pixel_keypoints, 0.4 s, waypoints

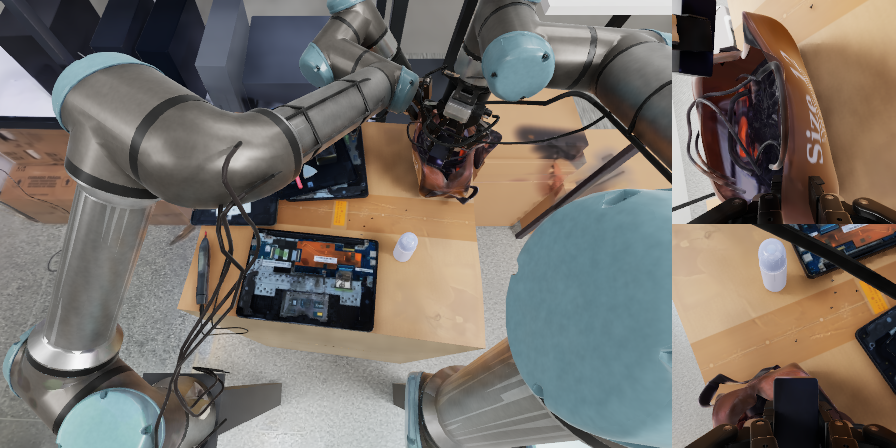R 222 -158 727, -8 54 84, -87 -44 20, 36. L 203 -264 834, 60 52 61, -71 0 70, 25. Camera 759, 0 -40 -92

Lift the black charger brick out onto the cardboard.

R660388409640460425623448420 L559279500579338490587336511
